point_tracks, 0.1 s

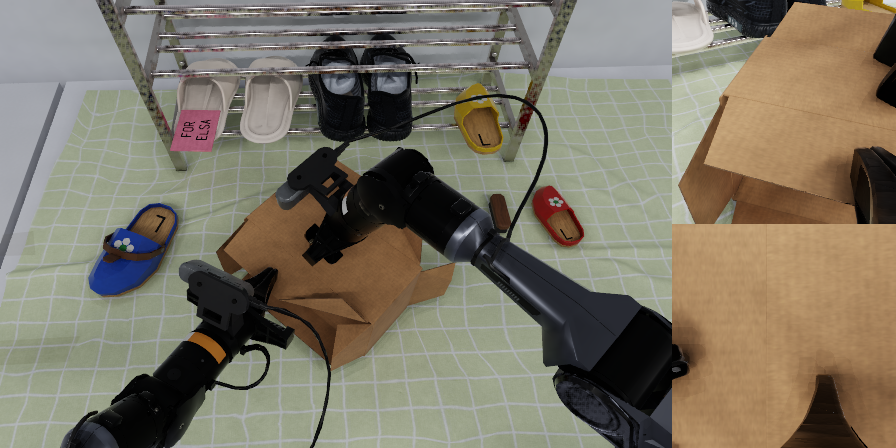R -8 15 721, -30 27 92, 67 -63 40, 50. L -90 73 684, 43 -53 73, 89 37 -25, 0. Camera 777, 0 -54 -84
0: (359.2, 209.1, 0.611)
1: (313.3, 250.6, 0.707)
2: (346.7, 219.0, 0.735)
10: (215.1, 341.6, 0.597)
11: (275.3, 281.6, 0.682)
12: (262.4, 275.6, 0.687)

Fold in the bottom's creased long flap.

0: (359.3, 221.4, 0.630)
1: (319.5, 266.1, 0.724)
2: (351.8, 234.8, 0.753)
10: (226.2, 337.0, 0.625)
11: (281.7, 285.3, 0.717)
12: (269.1, 279.6, 0.722)
